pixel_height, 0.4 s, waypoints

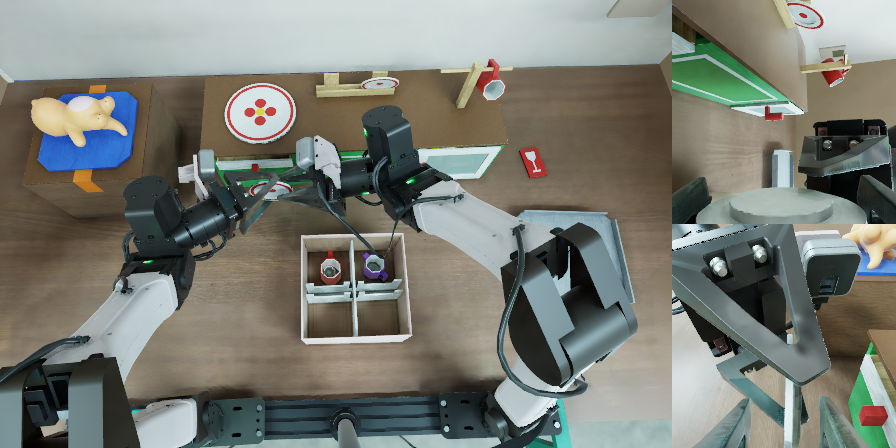R -76 590 283, -97 24 -4, -5 -1 100, 29. L -111 602 286, 79 21 58, 26 -96 0, 71. Camera 791, 0 94 35, 100 0 0

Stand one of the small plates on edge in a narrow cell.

R285187198499503498501 L267190189500500500495
